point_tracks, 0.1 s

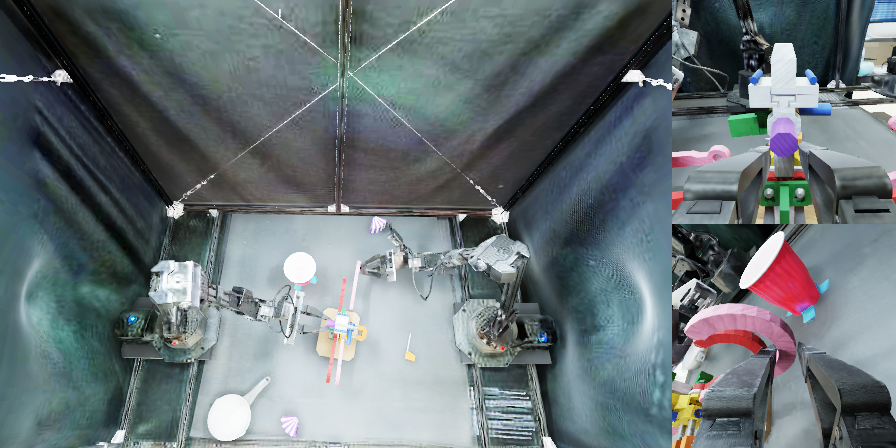R 78 143 1203, -98 10 15, 11 -33 94, 14. L -25 287 1089, 98 17 -5, -17 89 -43, 19. Camera 1240, 1 -44 -90
0: (398.7, 265.8, 1.185)
1: (360.3, 271.4, 1.186)
2: (360.8, 266.7, 1.219)
10: (286.6, 316.2, 1.095)
11: (326.1, 330.5, 1.081)
12: (328.6, 316.9, 1.098)

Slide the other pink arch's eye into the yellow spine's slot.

0: (396.7, 268.6, 1.183)
1: (358.5, 273.6, 1.192)
2: (358.8, 270.7, 1.210)
10: (286.6, 316.2, 1.095)
11: (326.5, 328.6, 1.083)
12: (328.3, 318.7, 1.095)
